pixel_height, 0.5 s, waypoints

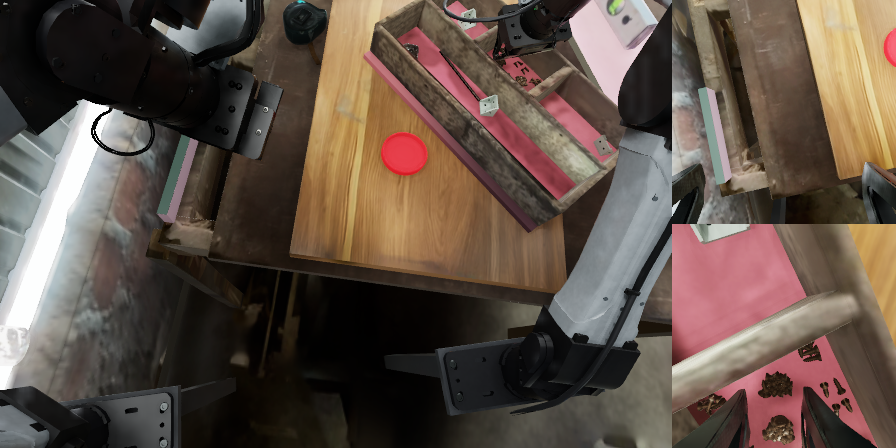R 329 526 499, -4 97 25, 98 -2 22, 31. L -94 358 243, 14 89 43, 94 2 -34, 90. Camera 598, 6 95 32, 100 -6 0

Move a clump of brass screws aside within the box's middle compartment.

R503059058500500500501 L225111240500500500501
